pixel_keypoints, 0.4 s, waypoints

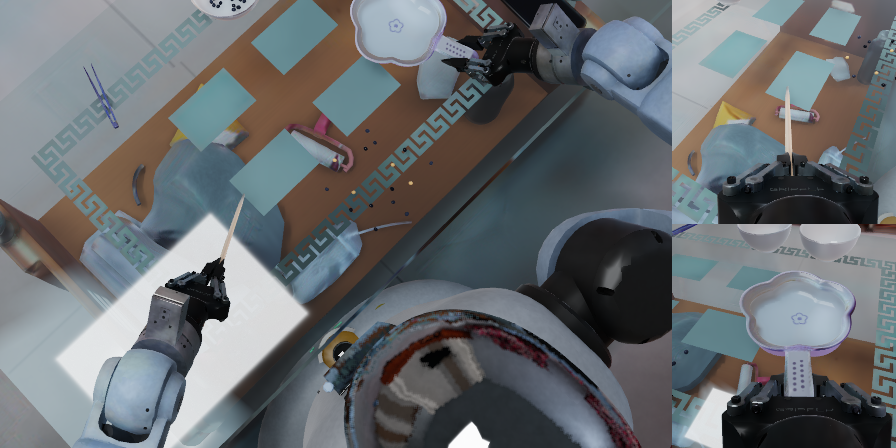R 178 -263 1244, -62 -18 76, 46 -87 17, 28. L -170 56 1189, 19 -46 86, 95 29 -5, 4. Camera 1219, 0 -19 -98

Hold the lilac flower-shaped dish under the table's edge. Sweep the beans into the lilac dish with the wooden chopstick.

R738366479666378479668359475 L391549512429499511418489511
